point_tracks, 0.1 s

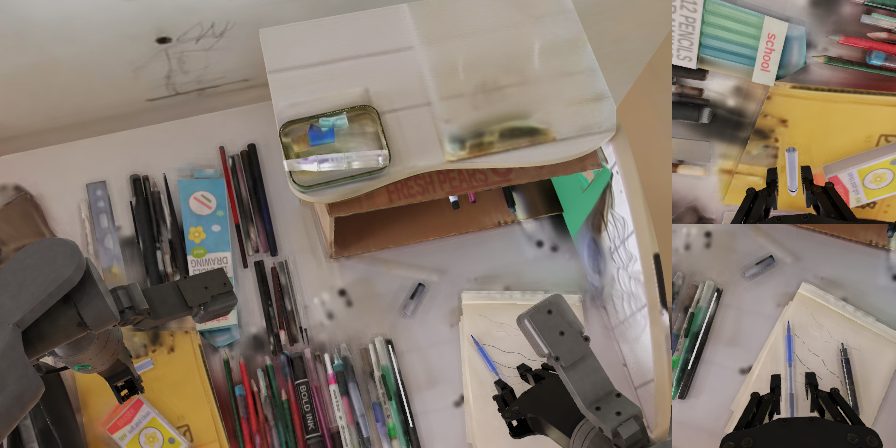R 184 162 854, -31 -18 93, 85 -50 18, 22. L -221 153 877, -1 34 94, 46 84 -30, 22. Camera 905, 0 -34 -94
0: (583.4, 429.5, 0.742)
1: (498.3, 392.5, 0.850)
2: (531.4, 370.7, 0.858)
10: (98.6, 345.8, 0.764)
11: (135.3, 386.3, 0.870)
12: (120.1, 351.4, 0.883)

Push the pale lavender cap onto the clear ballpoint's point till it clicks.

0: (583.3, 429.7, 0.742)
1: (498.8, 392.1, 0.850)
2: (530.7, 371.1, 0.857)
10: (100.5, 347.7, 0.769)
11: (137.2, 388.2, 0.875)
12: (122.5, 354.0, 0.888)
